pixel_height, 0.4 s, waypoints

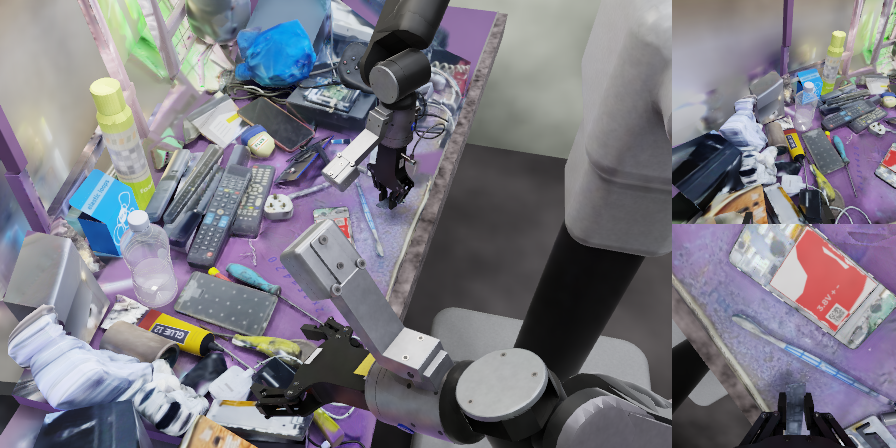R 89 773 767, 1 100 0, -65 0 76, 16. L -49 528 302, -64 59 49, 60 -1 80, 70. Camera 818, 0 74 68, 100 1 0

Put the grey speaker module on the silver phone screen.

R389144044500558500485
